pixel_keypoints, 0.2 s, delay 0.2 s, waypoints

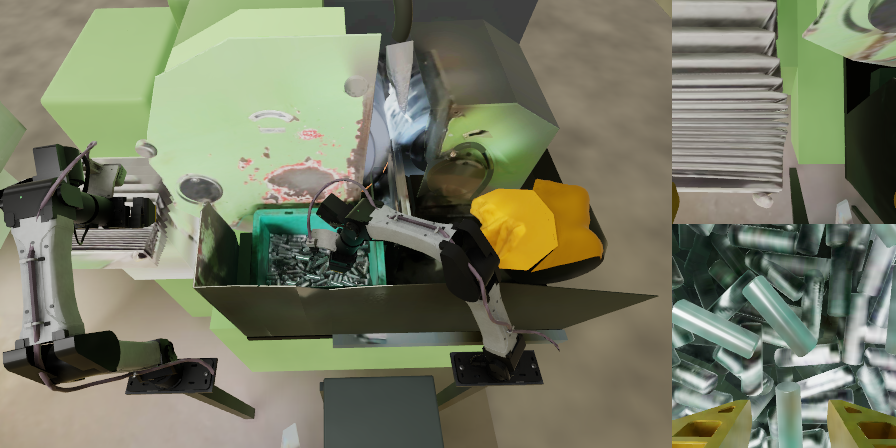R 4 97 1022, -25 49 83, 14 -84 53, 32. L -458 -19 811, 0 7 100, 100 -3 0, 94. Camera 973, -1 -53 -84

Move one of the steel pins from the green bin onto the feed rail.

R514527511500570508504542512 L254478500
